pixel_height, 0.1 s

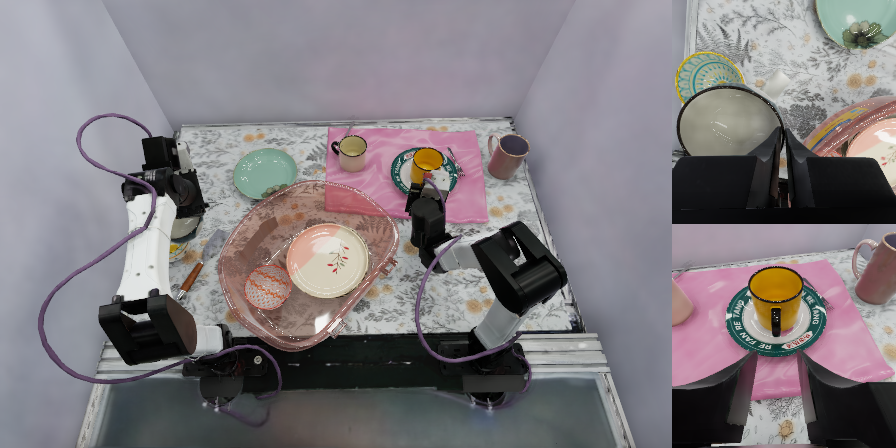R 220 849 594, 21 15 97, 98 -1 -21, 42. L -343 749 485, -11 85 52, 96 -5 28, 4. Camera 952, -2 86 51, 100 3 0

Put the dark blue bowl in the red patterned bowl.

R426193103500500500501 L209211225499497499496
